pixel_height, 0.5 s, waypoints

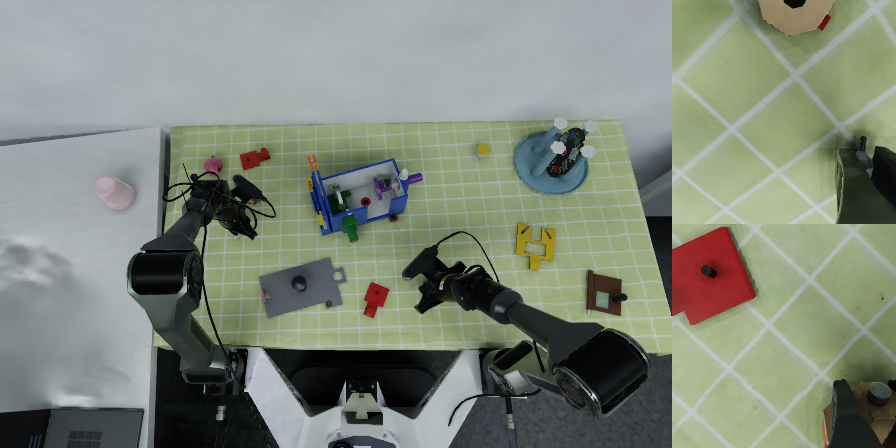R 159 967 184, -20 96 20, 72 0 70, 22. L -296 979 339, 0 100 0, 77 0 -63, 13. Camera 999, -5 94 33, 100 6 0

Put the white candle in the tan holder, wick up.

R430284052500500500488 L240224041500500500490
